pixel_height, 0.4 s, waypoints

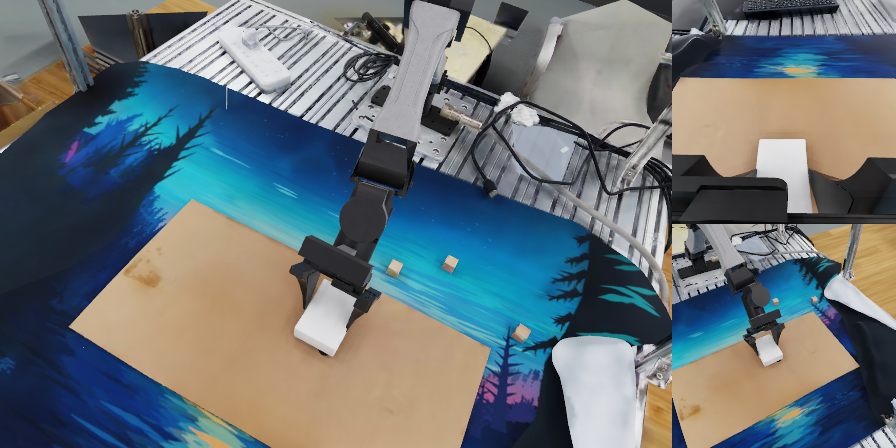R 56 652 323, -34 70 -63, -88 0 47, 70. Camera 680, 8 79 60, 99 -10 0

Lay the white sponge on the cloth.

R328313027500500500449
